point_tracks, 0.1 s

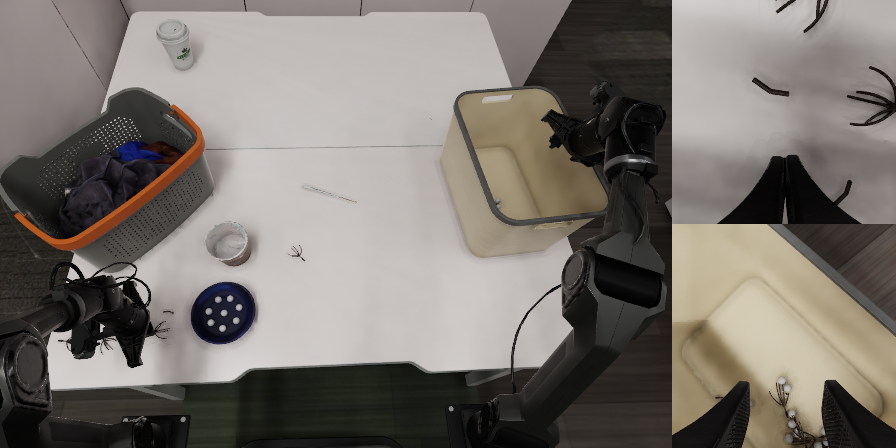R 461 -150 796, 13 1 99, 76 64 -11, 39. L -387 220 811, -3 49 87, -29 -84 46, 2. Camera 866, 3 -48 -88
0: (597.2, 134.8, 0.677)
1: (554.1, 139.8, 0.799)
2: (578.4, 157.9, 0.792)
10: (120.1, 314.9, 0.707)
11: (146.1, 326.9, 0.816)
12: (146.9, 337.1, 0.806)

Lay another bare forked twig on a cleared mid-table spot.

0: (597.2, 134.7, 0.677)
1: (553.9, 139.6, 0.799)
2: (578.7, 158.1, 0.792)
10: (120.1, 313.3, 0.704)
11: (146.1, 326.7, 0.813)
12: (146.7, 336.2, 0.803)
